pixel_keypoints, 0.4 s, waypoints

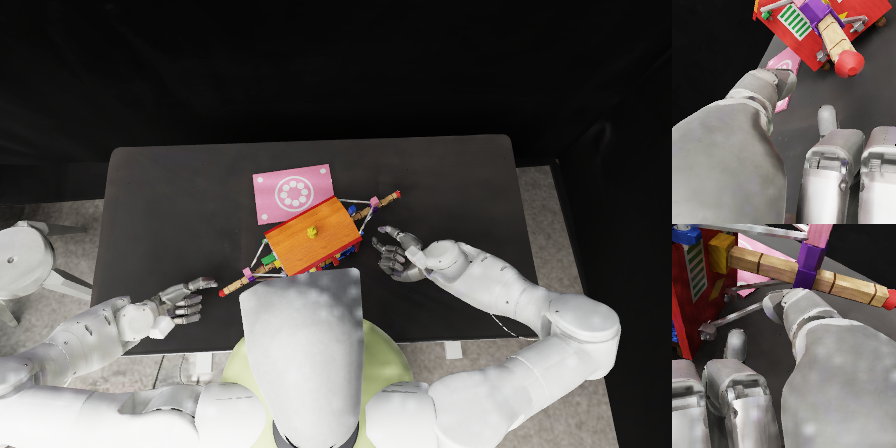R 108 28 1187, -78 -59 22, 34 -68 -64, 26, tips -41 -75 199, -37 -107 197, -20 -74 103, 1 -77 96, 20 -84 87. L -305 147 1134, 94 -31 12, -1 33 94, 29, tips -46 73 199, -43 111 199, -20 74 102, 0 76 96, 18 82 86. Camera 1217, 1 -33 -94

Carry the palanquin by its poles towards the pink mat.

R595528514553500515558483503t500500500i500500500m500500500 L330612500380591503375584497t500500500i500500500m500500500
